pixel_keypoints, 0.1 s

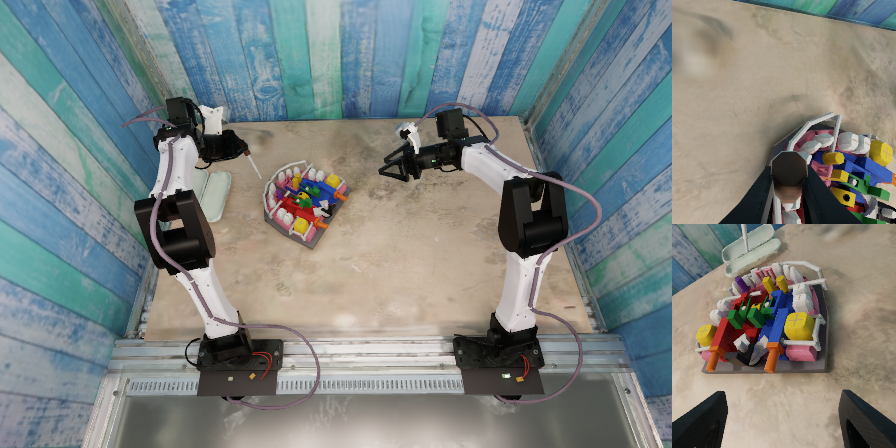R 131 -154 975, -89 11 45, 32 -56 76, 59. L -249 -203 982, 47 -16 87, 87 -8 -49, 16. Camera 924, -2 -50 -86

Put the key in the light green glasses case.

R595400500546424497553402503 L363382497395397513389398502
